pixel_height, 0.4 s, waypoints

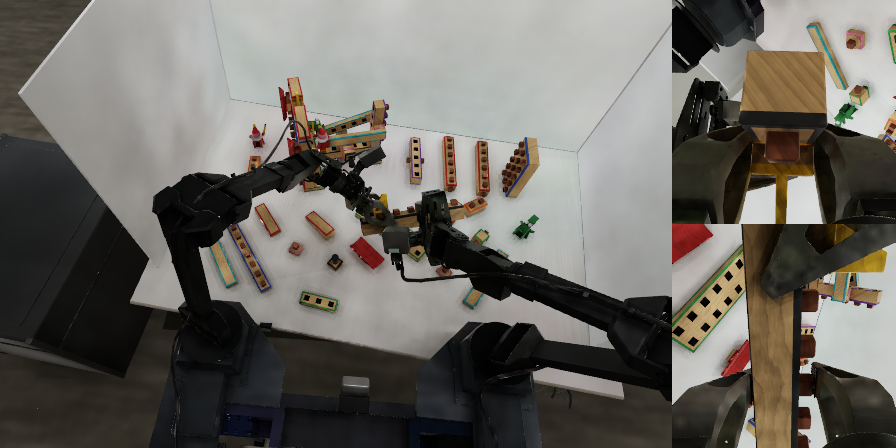R 199 749 459, -6 65 76, -16 -75 64, 43. L 125 754 444, 81 47 -36, -6 68 73, 32. Camera 996, 1 87 50, 100 -1 0

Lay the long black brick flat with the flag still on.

R422212252501499501524 L390220242500500500468
